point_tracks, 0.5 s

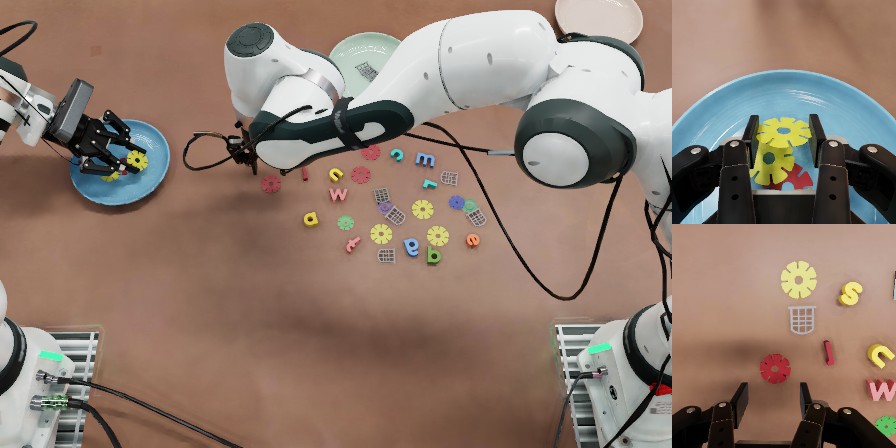R -129 -106 1168, -2 43 90, 100 4 0, 53. L -400 -128 1210, 77 39 50, -18 89 -42, 41. Camera 1083, 0 -42 -91
0: (264.0, 134.1, 1.060)
1: (250.9, 168.6, 1.168)
2: (288.5, 170.0, 1.168)
10: (77.6, 132.3, 1.149)
11: (131.6, 173.3, 1.197)
12: (141.2, 147.6, 1.223)

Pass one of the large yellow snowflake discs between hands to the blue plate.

0: (263.4, 134.2, 1.062)
1: (251.0, 168.4, 1.171)
2: (288.6, 168.4, 1.171)
10: (78.1, 133.9, 1.156)
11: (134.6, 166.9, 1.211)
12: (138.1, 158.1, 1.220)
